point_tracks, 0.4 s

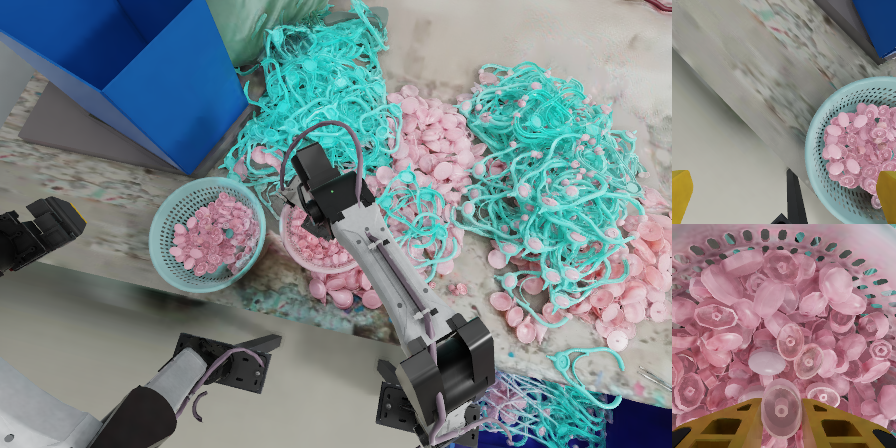R -20 -13 671, -11 9 99, 55 -83 13, 17. L -434 22 455, -24 -13 96, 83 -53 14, 94. Camera 752, 0 -28 -96
0: (331.7, 210.7, 0.552)
1: (321.5, 225.4, 0.668)
2: (331.2, 210.9, 0.673)
10: (-40.0, 258.3, 0.339)
11: (72.7, 218.1, 0.463)
12: (-3.9, 260.8, 0.446)

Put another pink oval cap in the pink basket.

0: (322.8, 213.5, 0.583)
1: (316.7, 227.5, 0.699)
2: (323.3, 216.1, 0.703)
10: (-39.9, 258.2, 0.339)
11: (72.8, 218.1, 0.463)
12: (-3.8, 260.6, 0.447)
